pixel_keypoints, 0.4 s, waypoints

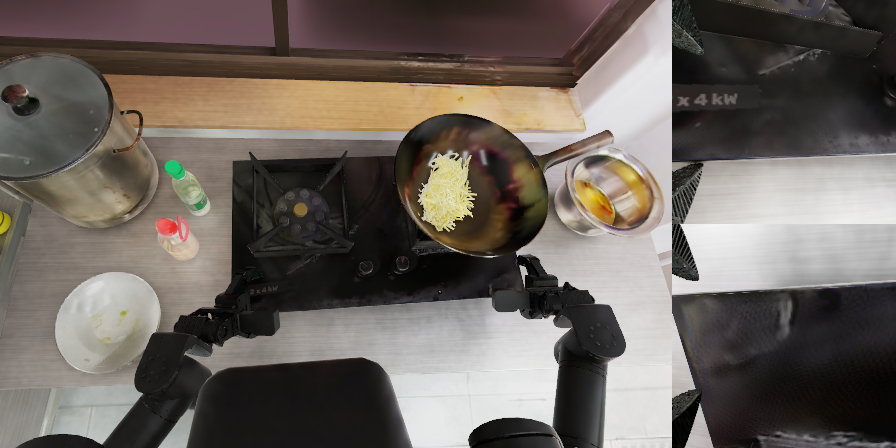R 478 151 1042, 5 -4 100, -6 -100 -4, 92. L -171 170 963, 32 -11 94, 7 99 9, 94. Camera 1076, 8 -34 -94

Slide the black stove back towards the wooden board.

R695584494673596497672539491 L401617491429623494426560490
